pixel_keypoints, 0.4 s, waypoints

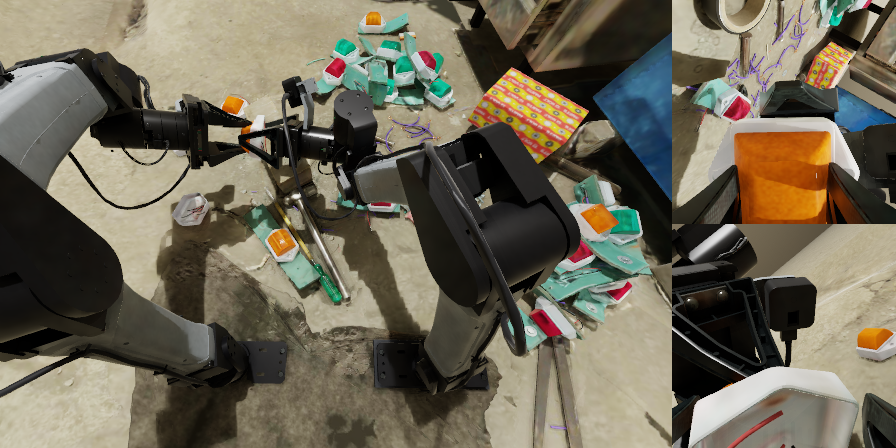R -143 -160 466, -99 -16 4, 12 -53 84, 79. L -164 -155 461, 83 -11 55, 24 -81 -53, 42. Camera 563, 1 -37 -93

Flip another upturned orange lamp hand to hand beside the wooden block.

R487383498409380492432359503 L327361497407362524406378476
